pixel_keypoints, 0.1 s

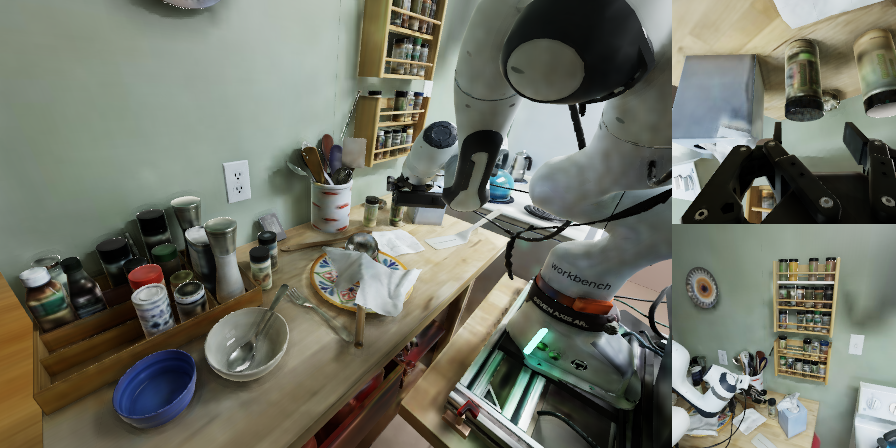R 222 -102 919, 0 26 96, -100 -7 1, 62. Camera 469, 6 -88 -47

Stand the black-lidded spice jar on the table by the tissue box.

done
